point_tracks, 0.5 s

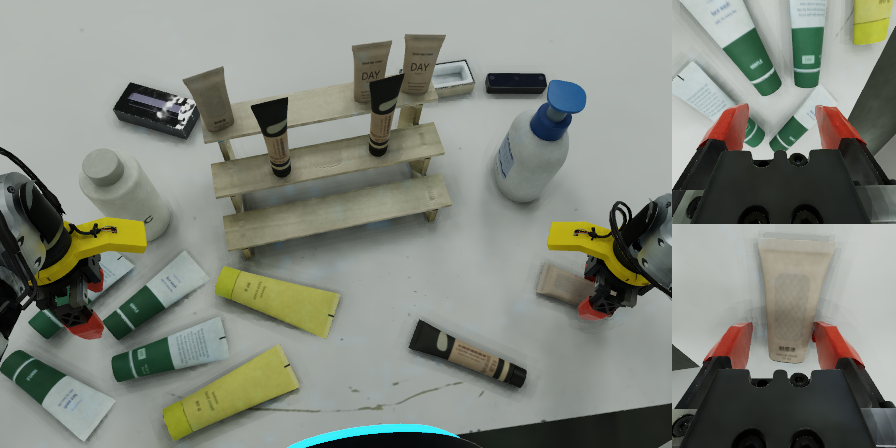R 314 89 642, -5 52 85, 37 -78 50, 49. L -261 91 561, 7 62 78, 30 73 -61, 56. Camera 639, 0 -41 -91
0: (642.5, 249.0, 0.540)
1: (585.0, 319.6, 0.624)
2: (592.2, 272.6, 0.659)
10: (37.5, 241.8, 0.467)
11: (95.8, 337.6, 0.538)
12: (94.7, 279.5, 0.584)

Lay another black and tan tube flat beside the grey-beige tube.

0: (653.2, 235.0, 0.512)
1: (590.8, 309.3, 0.599)
2: (599.0, 260.6, 0.632)
10: (37.6, 242.0, 0.467)
11: (95.8, 337.7, 0.538)
12: (94.7, 279.8, 0.584)
